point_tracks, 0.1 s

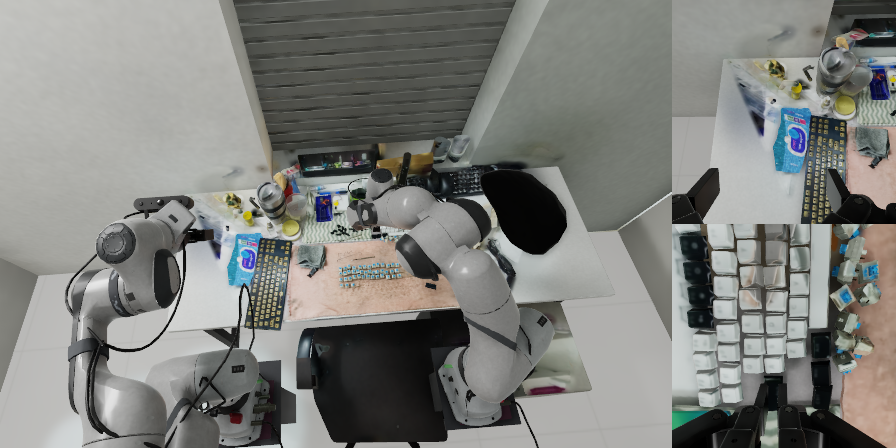R 153 8 1476, 2 47 88, 3 88 -47, 11. L -385 31 971, -2 -1 100, 100 -6 2, 88. Camera 1320, -2 -47 -88
0: (376.1, 210.9, 1.370)
1: (373.6, 222.5, 1.483)
2: (374.2, 229.3, 1.469)
10: (171.8, 237.7, 0.851)
11: (211.5, 234.3, 0.972)
12: (170.6, 236.8, 0.970)

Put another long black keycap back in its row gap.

0: (376.0, 210.9, 1.370)
1: (373.7, 223.4, 1.481)
2: (374.1, 228.4, 1.471)
